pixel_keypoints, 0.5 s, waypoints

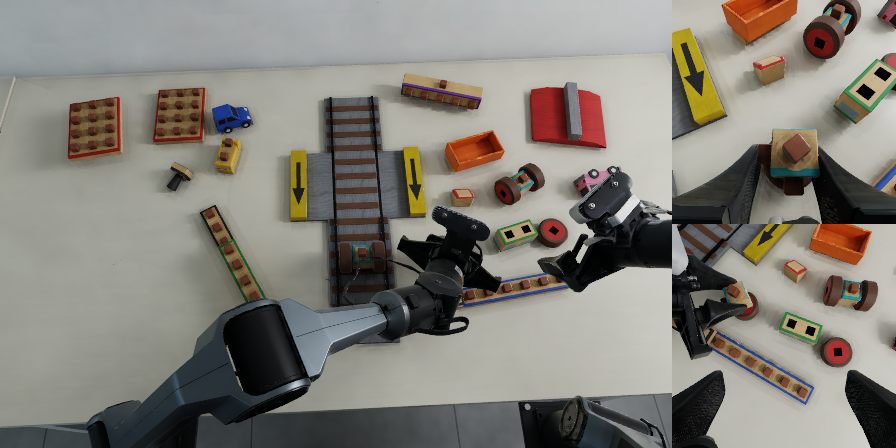R 340 28 724, -32 3 95, 76 -59 28, 100. L 198 41 843, 33 -27 91, 90 40 -20, 42. Camera 827, 0 -43 -90

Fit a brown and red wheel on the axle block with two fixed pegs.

R808529500707566500759493500 L606577511619544515609536505
